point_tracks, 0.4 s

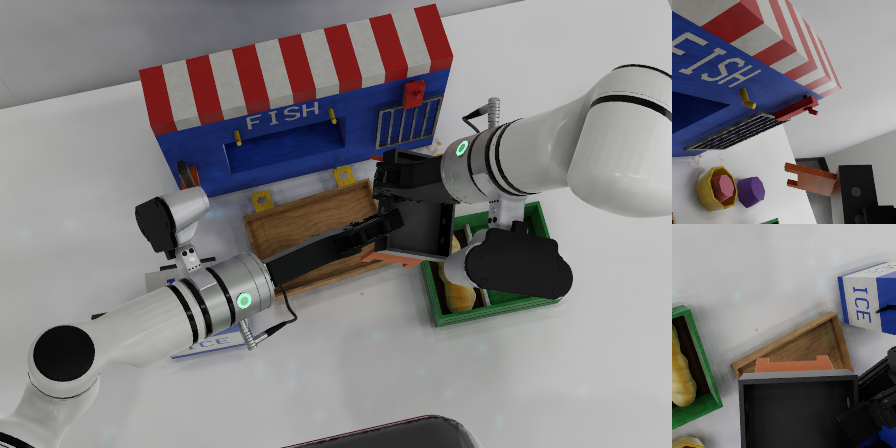R 53 -33 869, -42 9 90, -90 -16 -41, 12. L 45 -1 874, 83 -36 42, 42 -9 -90, 26. Camera 1032, 0 -33 -95
0: (456.8, 174.0, 0.761)
1: (403.8, 193.6, 0.876)
2: (375.6, 187.8, 0.863)
10: (276.7, 270.1, 0.823)
11: (392.5, 221.1, 0.853)
12: (370.7, 225.4, 0.894)

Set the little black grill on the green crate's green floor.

0: (457.3, 173.9, 0.762)
1: (400.1, 192.7, 0.875)
2: (382.3, 189.1, 0.867)
10: (276.6, 269.9, 0.822)
11: (389.5, 221.4, 0.858)
12: (373.4, 224.6, 0.889)
